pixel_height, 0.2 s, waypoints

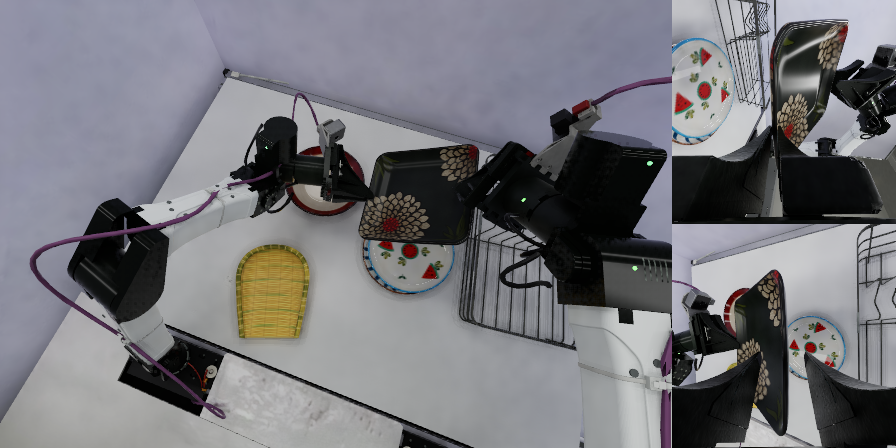R 217 456 221, -10 64 76, 86 44 -26, 49. L 55 553 267, 99 14 -5, 13 -99 -1, 7. Camera 748, -1 94 34, 100 1 0

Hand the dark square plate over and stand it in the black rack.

R471195285497499500499 L367193196500500500493
